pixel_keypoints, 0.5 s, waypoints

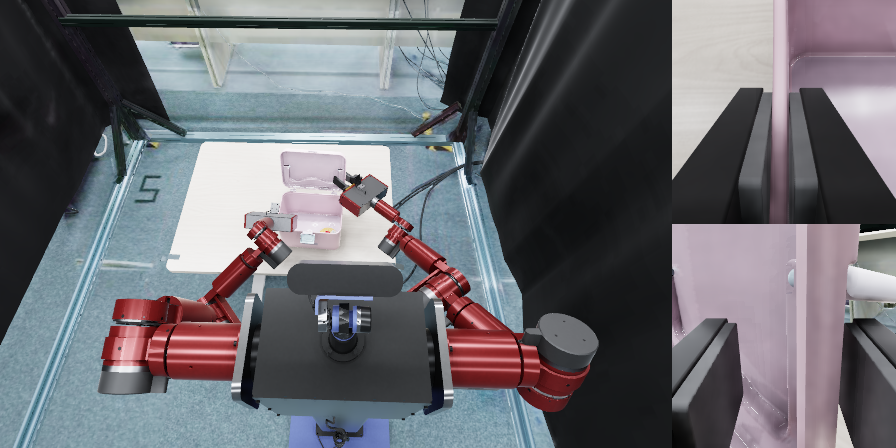R 17 -156 1297, -72 -57 39, 68 -51 53, 32. L -195 -23 1292, 7 -14 99, 100 8 -6, 4. Camera 1209, 0 -52 -85

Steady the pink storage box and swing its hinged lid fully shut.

R534463492501446495508432483 L435497500445490500441490500
